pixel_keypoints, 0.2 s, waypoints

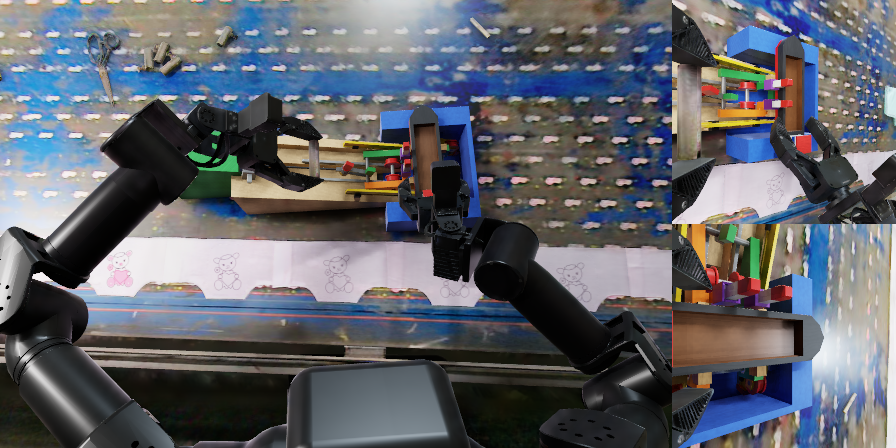R 193 -89 1034, 3 -53 85, 100 -6 -7, 85. L -31 -119 937, 76 13 63, 4 97 -24, 81. Camera 1102, -7 -24 -97

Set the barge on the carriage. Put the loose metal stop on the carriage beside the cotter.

R602486488566444490621439489 L435380496490435498489371495
